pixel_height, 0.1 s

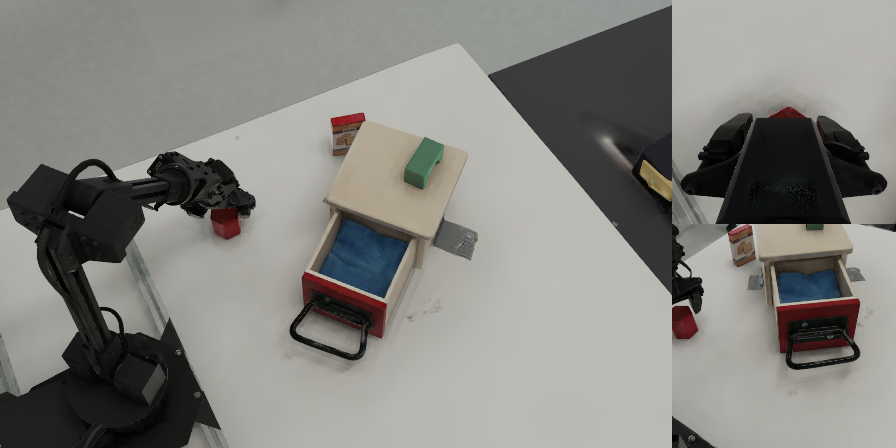R -167 929 593, -1 94 35, 100 0 2, 55. Camera 977, -1 85 52, 100 1 0

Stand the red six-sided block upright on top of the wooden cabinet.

R224214038499500500501
